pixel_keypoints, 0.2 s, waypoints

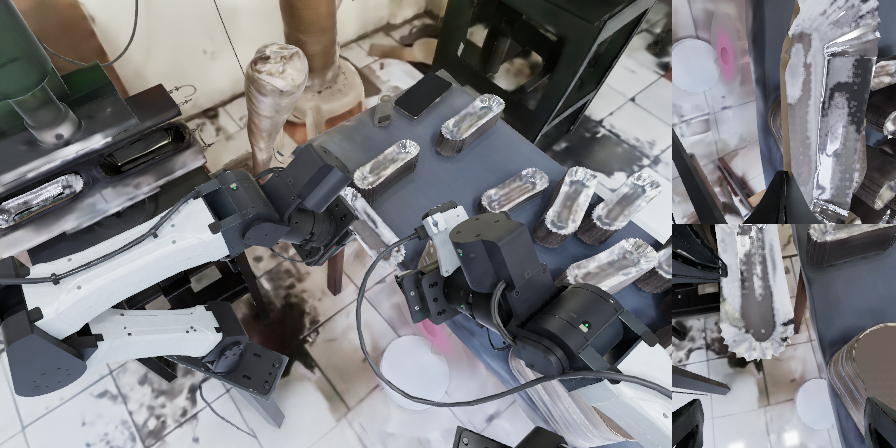R 127 62 604, -31 -15 94, 89 -38 24, 83. L 20 15 683, 50 13 85, 65 -70 -28, 0. Camera 790, 0 -53 -85

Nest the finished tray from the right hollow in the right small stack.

R643605501556589499621543501 L495520469544531466536541466
